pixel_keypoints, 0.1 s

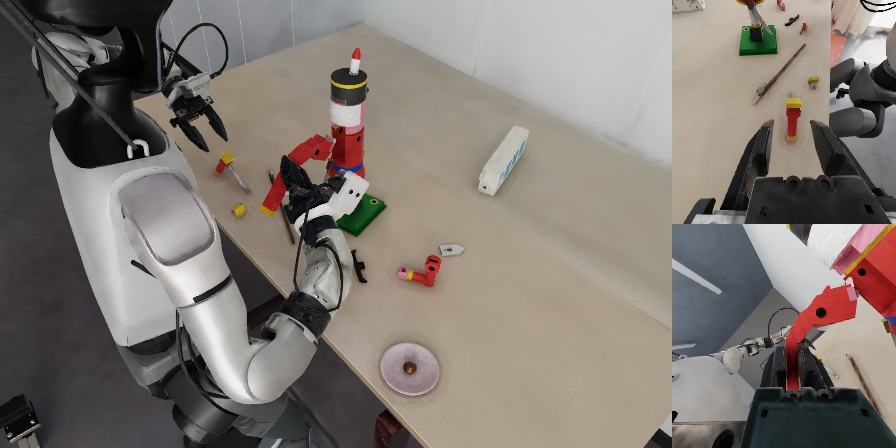R -71 -90 759, -40 -83 38, 49 16 86, 11. L -232 -157 962, 60 80 7, -65 53 -55, 41. Camera 624, 0 -73 -69

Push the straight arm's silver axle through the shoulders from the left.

R484510500450409506457414494 L344311503368399500396377503
